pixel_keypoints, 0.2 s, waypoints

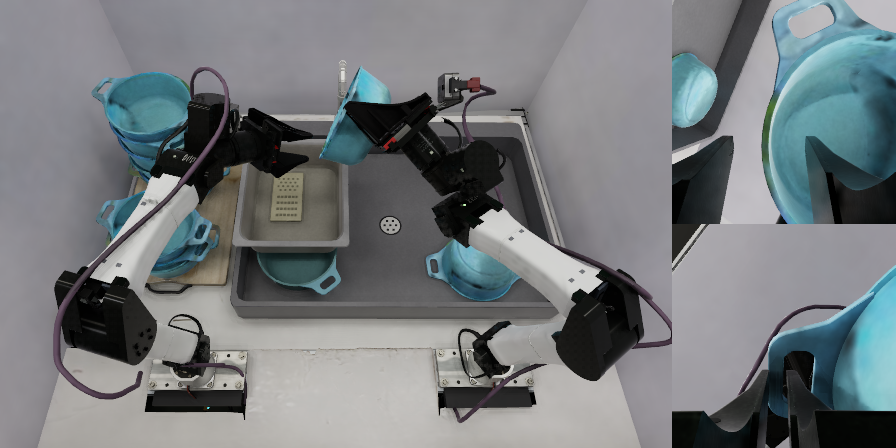R 29 -177 664, -69 -71 -14, -5 -15 99, 11. L -67 -148 825, 68 -29 67, 22 -79 -57, 46. Camera 975, 2 -50 -87

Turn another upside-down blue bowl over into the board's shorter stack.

R570415499519328507517330491 L430406508480366510474409506
